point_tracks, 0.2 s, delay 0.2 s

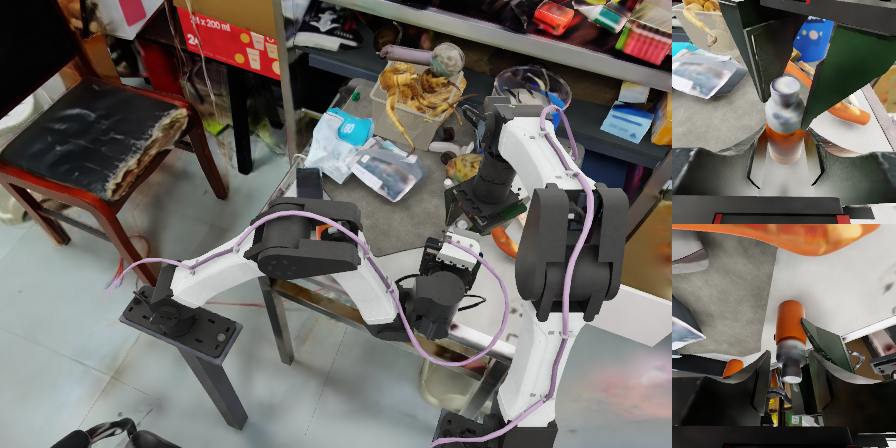R 225 10 923, 1 56 83, 47 73 -50, 48. L 219 42 952, 35 -76 55, 94 28 -21, 44. Camera 854, 0 -58 -81
0: (475.7, 188.1, 0.824)
1: (450.5, 215.7, 0.940)
2: (472.9, 243.6, 0.906)
10: (438.4, 301.3, 0.886)
11: (471.3, 251.8, 0.945)
12: (437.2, 241.7, 0.958)

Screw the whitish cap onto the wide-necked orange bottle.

0: (475.5, 189.1, 0.827)
1: (450.2, 219.0, 0.941)
2: (473.5, 245.7, 0.906)
10: (438.6, 301.5, 0.886)
11: (459.5, 248.4, 0.950)
12: (448.9, 245.3, 0.954)
